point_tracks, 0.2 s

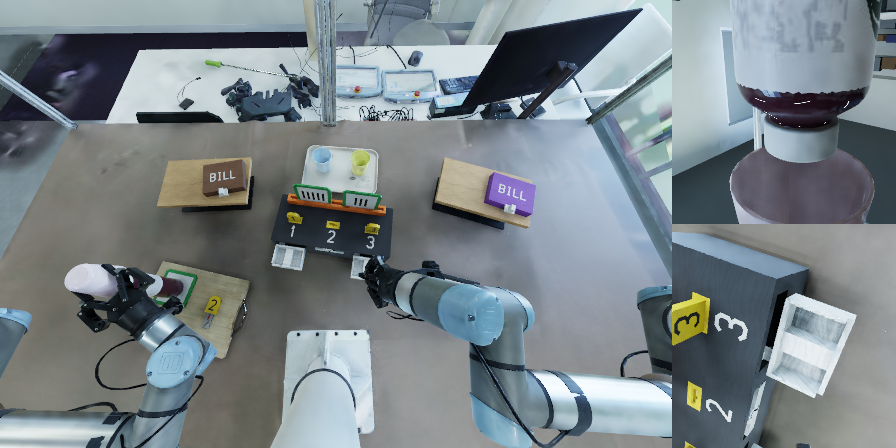R 74 136 592, -39 3 92, 11 99 2, 0. L -550 123 505, -76 -65 -6, -62 74 -27, 67. Camera 802, -1 -35 -94
0: (392.2, 285.5, 0.482)
1: (363.5, 271.4, 0.592)
2: (364.3, 279.1, 0.592)
10: (136.0, 311.8, 0.512)
11: (75.3, 294.3, 0.493)
12: (110.3, 263.4, 0.516)

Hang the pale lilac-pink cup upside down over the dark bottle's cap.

0: (392.1, 285.5, 0.482)
1: (363.5, 271.5, 0.592)
2: (364.3, 278.9, 0.593)
10: (137.0, 311.5, 0.514)
11: (84.8, 286.8, 0.500)
12: (103.9, 269.9, 0.513)
